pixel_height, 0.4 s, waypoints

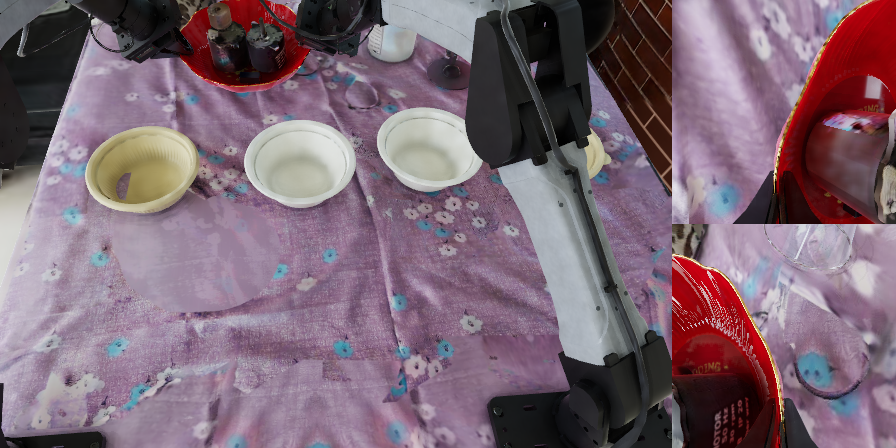R -33 480 685, -50 69 52, 85 50 16, 4. L -223 479 651, 41 80 44, 85 -51 13, 4. Camera 557, 3 83 56, 100 -4 0

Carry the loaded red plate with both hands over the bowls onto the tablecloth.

R306045070500500501496 L184052073500500501496
